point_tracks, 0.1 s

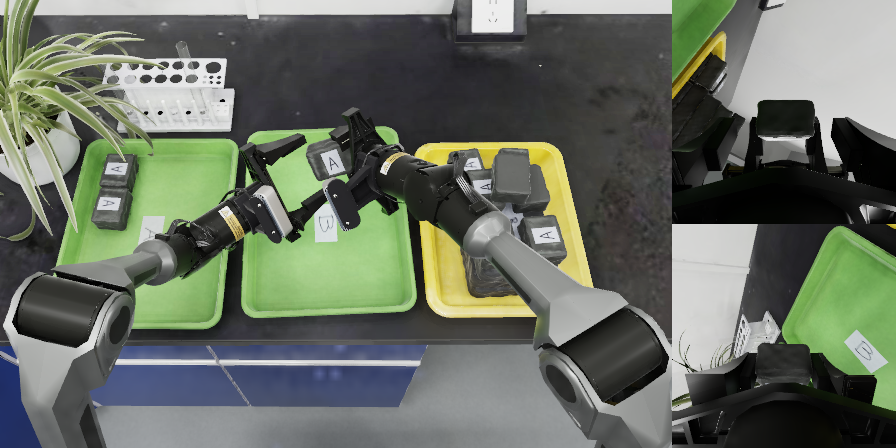R 17 -104 849, -47 -30 83, 37 79 49, 53. L -40 -81 856, 78 -54 30, -36 -79 -49, 84. Camera 896, -1 -48 -88
0: (391.8, 171.9, 0.749)
1: (338.6, 132.6, 0.831)
2: (356.2, 174.2, 0.866)
10: (242.6, 213.0, 0.819)
11: (295.3, 139.8, 0.830)
12: (322.1, 198.2, 0.882)

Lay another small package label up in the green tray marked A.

0: (391.8, 171.9, 0.749)
1: (343.7, 144.7, 0.841)
2: (351.4, 162.8, 0.856)
10: (248.1, 210.1, 0.821)
11: (301.3, 137.1, 0.831)
12: (327.8, 196.6, 0.882)
